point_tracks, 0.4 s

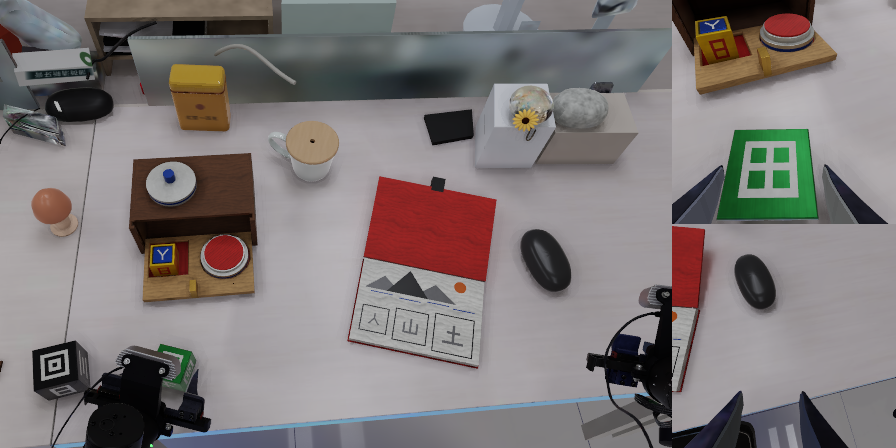R 383 158 742, 4 -17 98, 99 16 -2, 39. L -237 212 826, 17 -48 86, 97 24 -6, 70. Camera 865, 7 -50 -86
0: (683.6, 388.4, 0.624)
1: (609.5, 342.9, 0.743)
2: (655.3, 350.3, 0.742)
10: (131.1, 437.9, 0.723)
11: (200.7, 379.0, 0.824)
12: (141.1, 363.4, 0.829)

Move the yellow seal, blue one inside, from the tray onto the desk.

0: (683.4, 388.4, 0.624)
1: (609.1, 342.9, 0.743)
2: (655.5, 350.4, 0.742)
10: (118.5, 454.8, 0.693)
11: (192.4, 391.6, 0.794)
12: (130.8, 375.2, 0.799)
